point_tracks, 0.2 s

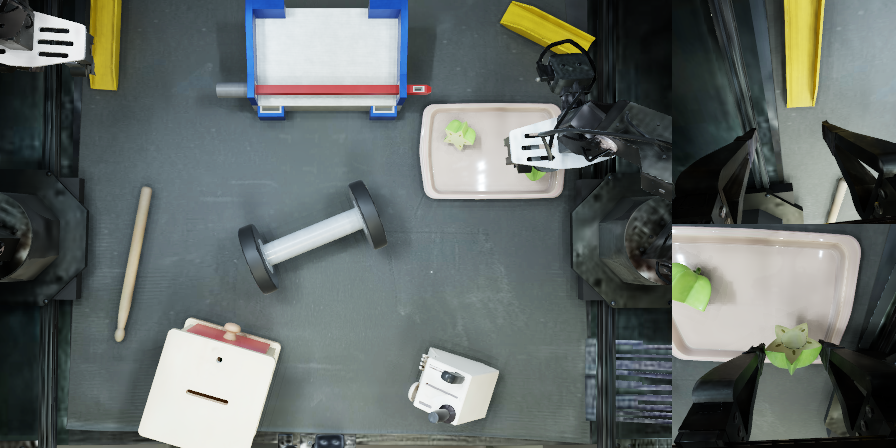R 294 -96 801, -4 1 100, 100 -7 4, 47. L -384 -222 768, -2 -6 100, 100 5 2, 61. Camera 854, 1 -3 -100
0: (574.3, 146.8, 0.681)
1: (513.3, 160.4, 0.800)
2: (557.7, 157.3, 0.802)
10: (14.9, 43.9, 0.648)
11: (92.5, 68.5, 0.769)
12: (34.6, 65.2, 0.767)

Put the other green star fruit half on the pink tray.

0: (569.3, 146.5, 0.693)
1: (518.4, 160.7, 0.813)
2: (547.9, 158.9, 0.814)
10: (15.0, 43.8, 0.648)
11: (92.6, 68.5, 0.769)
12: (34.8, 65.1, 0.767)
